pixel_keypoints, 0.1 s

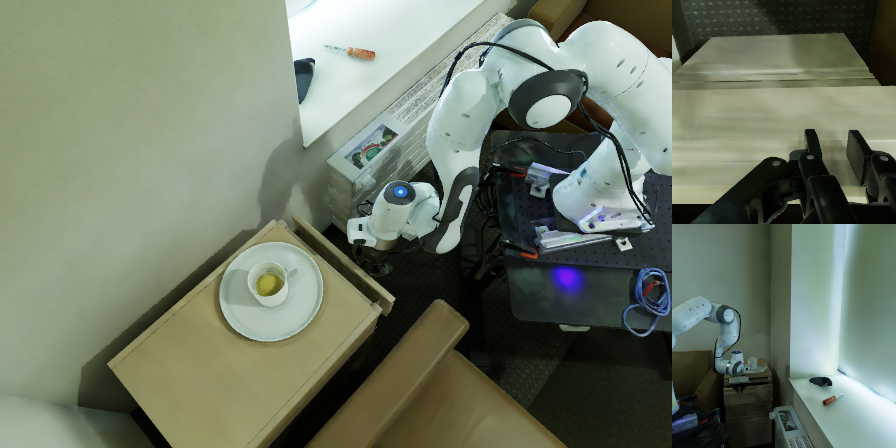R 83 132 1231, -17 59 79, 70 64 -32, 26. Camera 1266, 0 -45 -89

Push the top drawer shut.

R527553490509577489523598487
